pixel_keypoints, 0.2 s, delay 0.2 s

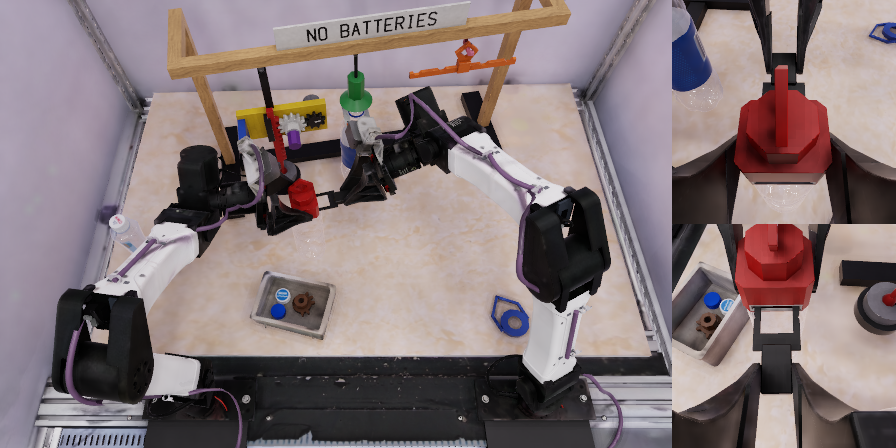R 20 -58 901, -91 36 22, -22 -85 48, 21. L -61 -41 892, 96 -13 24, 24 84 -48, 56. Camera 960, -4 -49 -87

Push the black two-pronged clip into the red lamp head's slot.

R554420494495463502492450490 L400478500468478511465454489
